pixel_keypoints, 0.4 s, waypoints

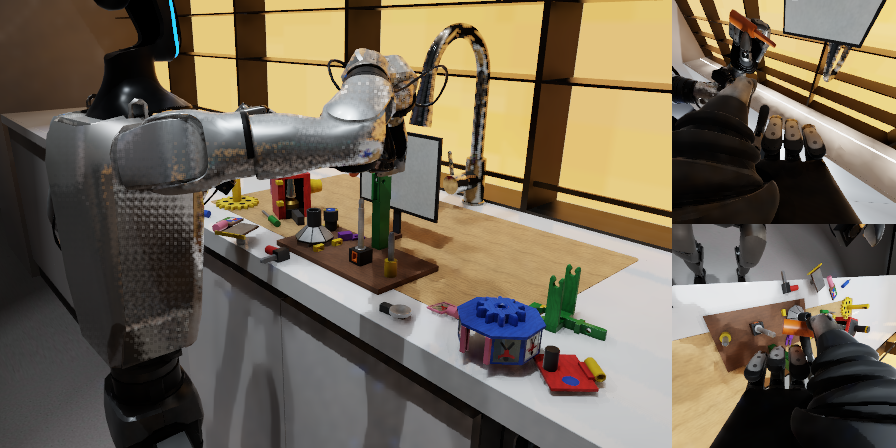R 21 -99 885, -79 42 44, -60 -36 -72, 14, tips -4 -81 140, -3 -111 141, 3 -82 91, 19 -84 92, 32 -91 85. L -92 -144 892, 98 14 -17, 11 -98 -16, 30, tips -3 81 138, -2 125 140, 6 89 85, 19 95 84, 32 100 78. Camera 378, 0 -94 -33

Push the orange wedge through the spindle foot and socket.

R563357520493380504489368513 L371347473446344479444384494
